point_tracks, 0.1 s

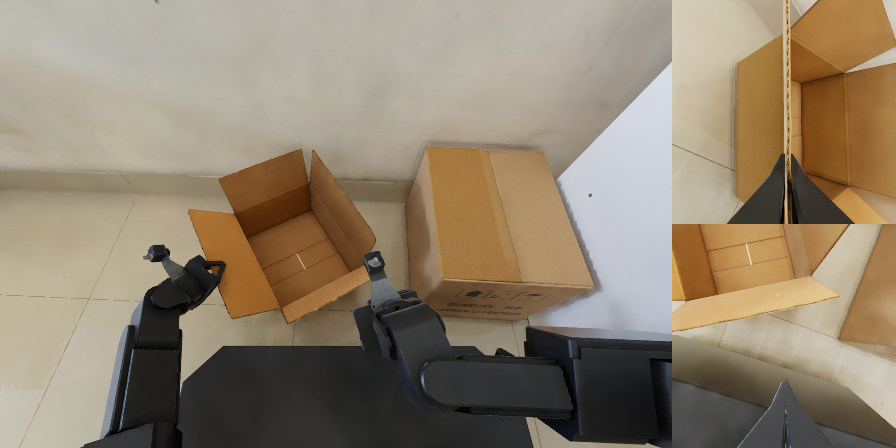R 72 158 536, -12 14 98, 95 -25 16, 0. L -257 93 662, 28 -30 91, 64 -65 -41, 3. Base. Camera 863, 0 -50 -87
0: (397.9, 325.0, 0.418)
1: (370.8, 313.8, 0.534)
2: (381.2, 310.5, 0.537)
10: (179.0, 294.0, 0.553)
11: (222.5, 263.0, 0.657)
12: (217.7, 269.0, 0.667)
base: (0.000, 0.000, 0.000)

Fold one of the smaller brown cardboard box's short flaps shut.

0: (396.3, 331.2, 0.419)
1: (369.8, 319.8, 0.535)
2: (380.2, 316.4, 0.538)
10: (189.8, 286.2, 0.560)
11: (233.4, 257.8, 0.663)
12: (228.9, 262.7, 0.671)
